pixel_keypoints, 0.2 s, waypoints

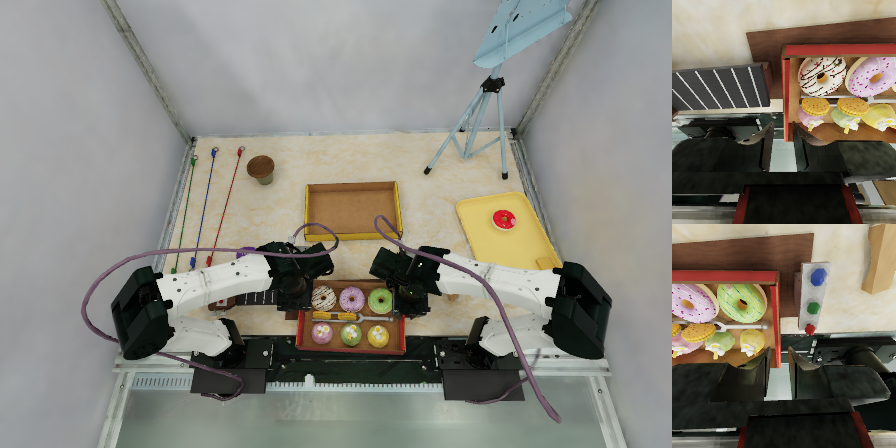R 170 220 880, 5 39 92, 100 4 -7, 26. L -96 213 895, 4 39 92, 100 3 -5, 28. Camera 960, -4 -50 -87

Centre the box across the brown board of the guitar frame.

R574621515555632513577634513 L457613516472627514456626514
